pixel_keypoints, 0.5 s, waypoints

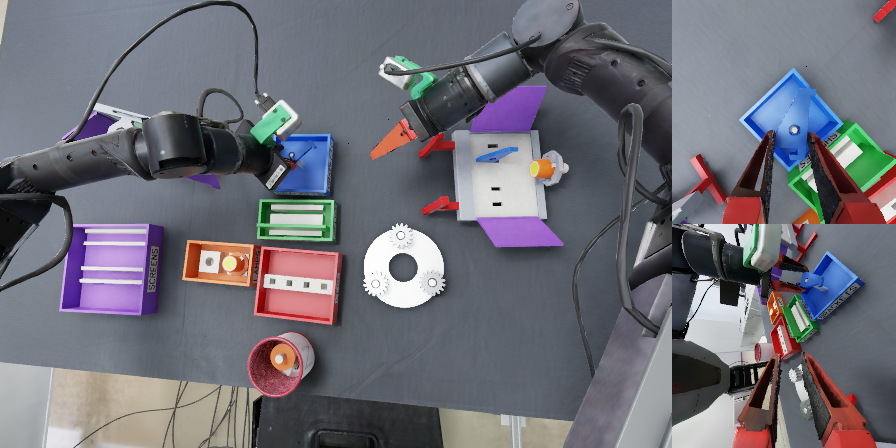R 69 -103 525, -71 43 56, 46 -32 83, 20. L -88 -114 643, 44 -12 89, 65 72 -23, 32. Camera 676, -19 -13 -97

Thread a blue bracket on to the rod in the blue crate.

R625312499543395497554387504 L403399510453409513447398502
